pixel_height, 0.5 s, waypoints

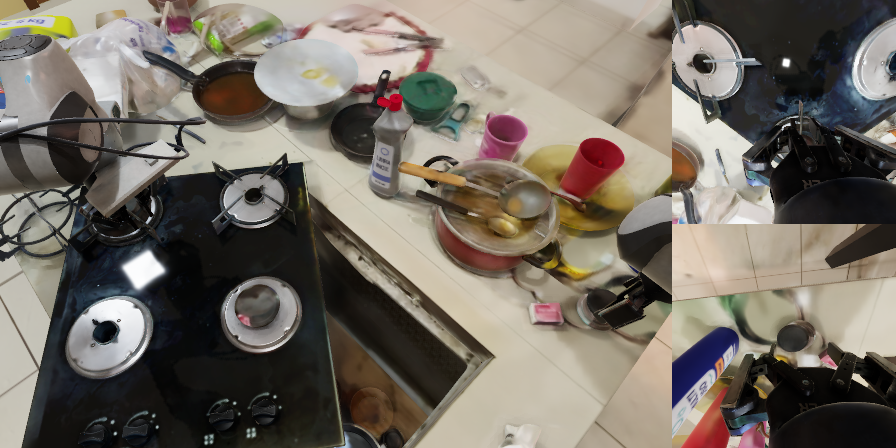R 480 701 296, -9 99 11, -78 0 -62, 88. L -354 638 435, 1 100 0, -60 1 -80, 31. Camera 748, 0 84 55, 100 0 0

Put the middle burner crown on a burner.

R603307019499492499499 L097202152500499502499
